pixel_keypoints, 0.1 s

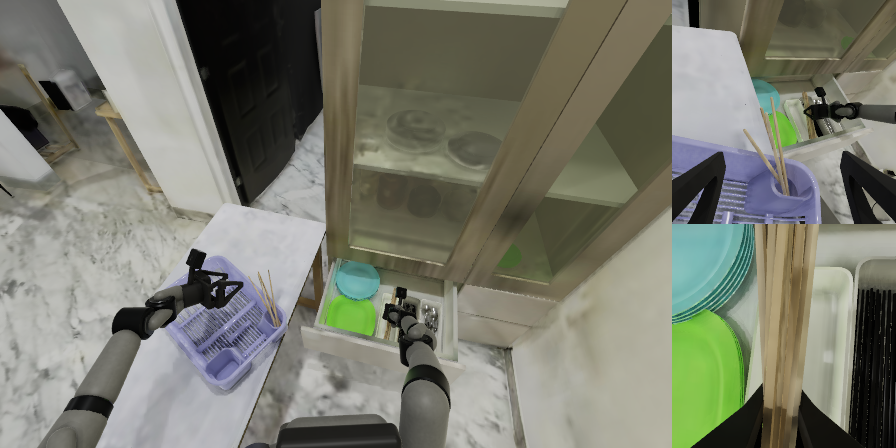R 239 379 1332, -7 14 99, 96 26 3, 14. L -284 155 832, 66 -16 73, 75 18 -64, 75. Camera 986, 0 -67 -74

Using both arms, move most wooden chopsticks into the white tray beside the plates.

R563638509553629508557631508 L352606500407594497387577503
